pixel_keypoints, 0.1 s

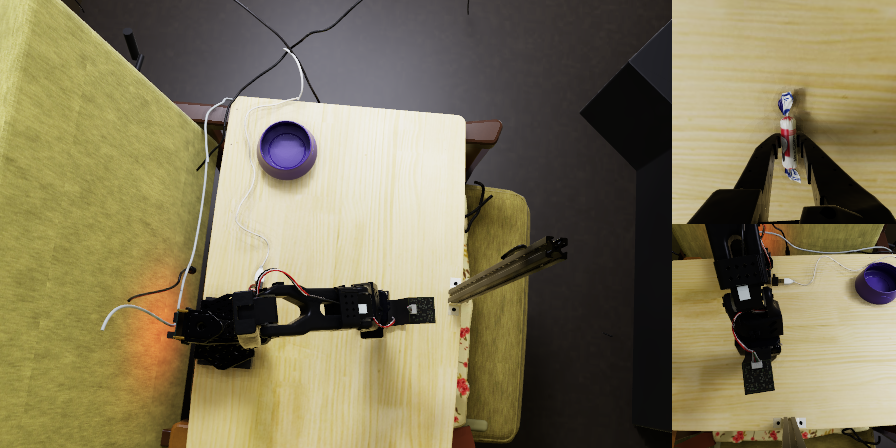R 66 130 1044, 22 20 96, 4 98 -21, 11. Camera 1069, 0 -20 -98

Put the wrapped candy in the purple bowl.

R532603469547605471548625474
